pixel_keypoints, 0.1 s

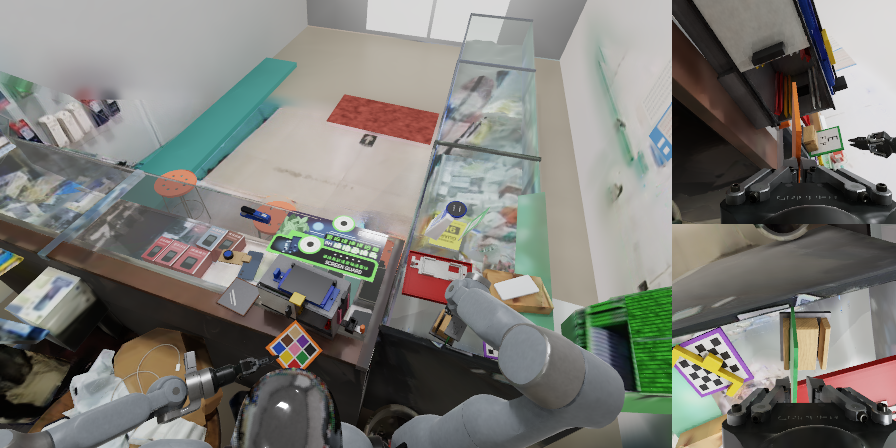R 373 287 1082, 22 38 90, -82 -43 38, 17. L -175 388 1041, 86 -17 49, 35 -50 -79, 5. Camera 1154, 1 -67 -74

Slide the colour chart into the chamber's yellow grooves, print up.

R626631500629647498615635502 L407725524445697522445699515
